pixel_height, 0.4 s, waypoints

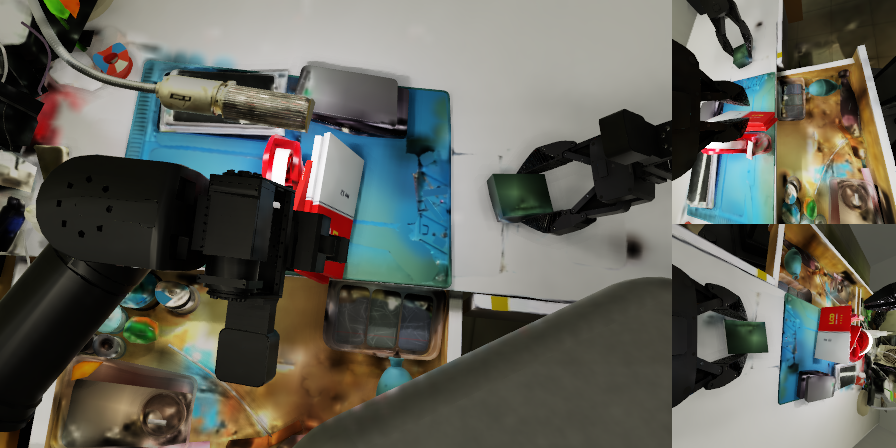R 254 866 255, -65 76 -3, -5 0 100, 58. L -17 752 161, 23 96 14, -96 21 18, 20. Camera 880, 0 97 25, 100 0 0

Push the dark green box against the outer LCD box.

R528194037500500500488 L321249128499500500501
